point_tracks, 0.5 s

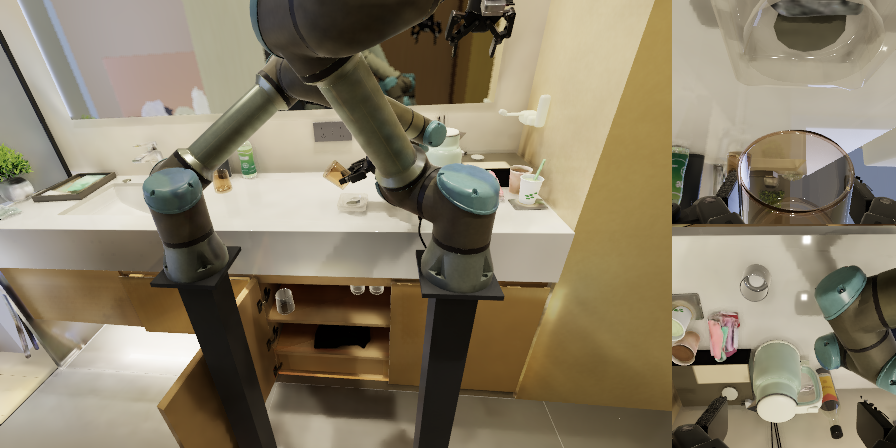R 350 -436 845, 9 53 84, -99 -4 13, 88. L 21 -172 1222, -88 35 33, -11 52 -85, 72. Camera 574, -6 -86 -50
0: (485.3, 4.0, 0.744)
1: (493.8, 54.2, 0.838)
2: (450.1, 55.6, 0.852)
10: (371.1, 164.8, 1.183)
11: (340.5, 183.0, 1.183)
12: (342.9, 173.1, 1.261)

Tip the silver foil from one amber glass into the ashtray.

10: (346.1, 139.7, 1.194)
11: (328.1, 167.8, 1.232)
12: (329.2, 162.2, 1.275)
